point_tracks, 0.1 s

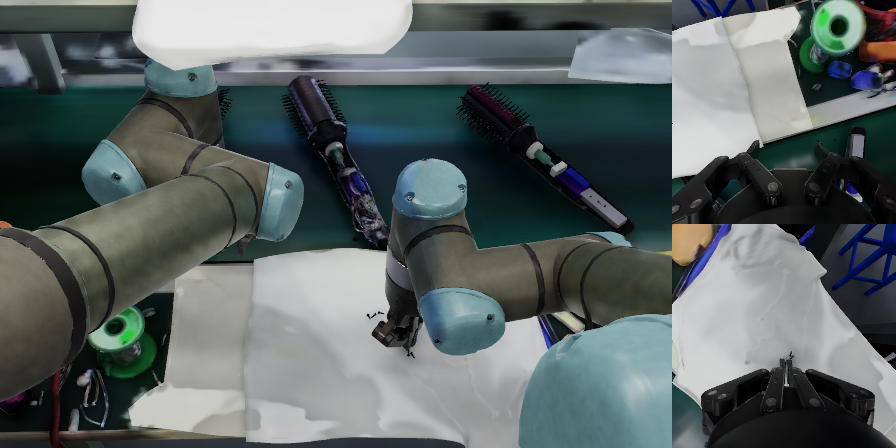R 96 158 978, -1 63 78, -69 56 -46, 5. L -177 25 1023, -2 62 78, -96 -22 15, 87. Camera 880, 1 -62 -78
0: (414.4, 290.0, 0.885)
1: (411.5, 332.7, 0.984)
2: (400.1, 344.1, 0.972)
10: (202.5, 186.0, 0.929)
11: (178.7, 233.1, 1.031)
12: (248.3, 249.6, 1.015)

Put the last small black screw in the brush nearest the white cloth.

0: (414.5, 284.7, 0.880)
1: (410.6, 328.9, 0.978)
2: (401.1, 338.3, 0.968)
10: (202.5, 186.1, 0.929)
11: (178.6, 233.1, 1.031)
12: (248.5, 249.6, 1.015)
